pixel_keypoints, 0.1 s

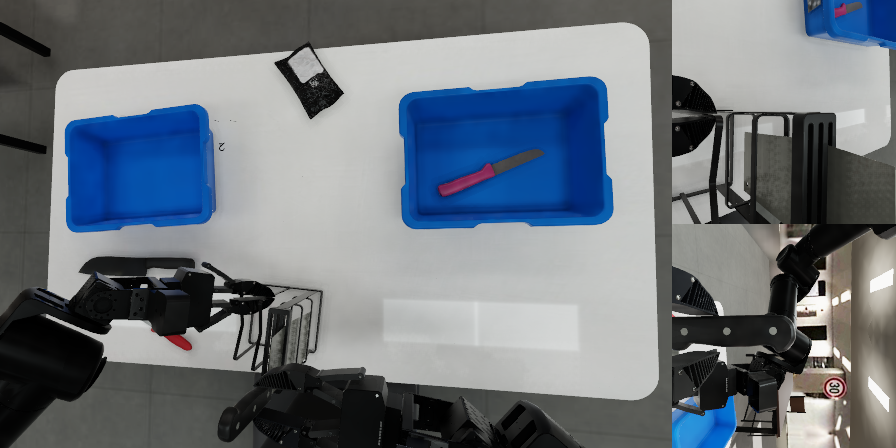R -85 208 437, -98 -9 20, 10 -99 4, 32. L -120 122 618, 81 11 58, -11 99 -3, 2. Camera 702, -18 -4 -98

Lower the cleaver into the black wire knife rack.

R530779536433763535435739532 L356608500429615500430600500
